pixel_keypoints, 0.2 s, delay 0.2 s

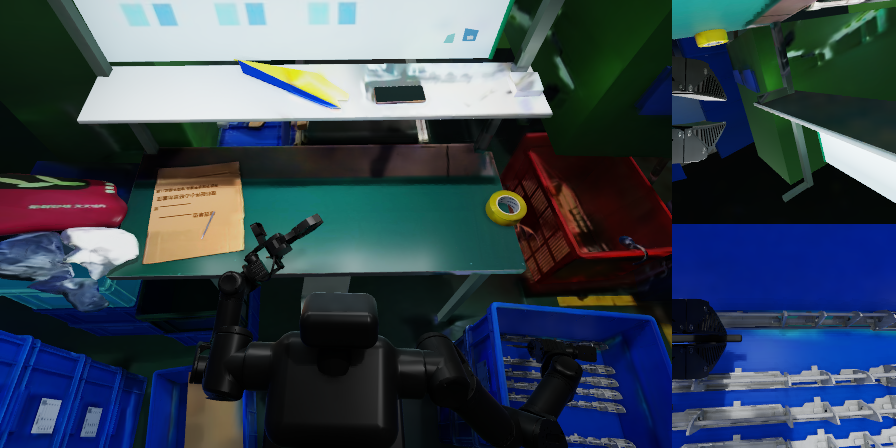R 726 459 1334, 19 25 95, -10 97 -23, 8. L -59 -13 1145, 83 -56 -2, -14 -18 -97, 24. Camera 1182, 0 -51 -86

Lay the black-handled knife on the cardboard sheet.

R715693416705684421705692423 L450525500480492496483496504
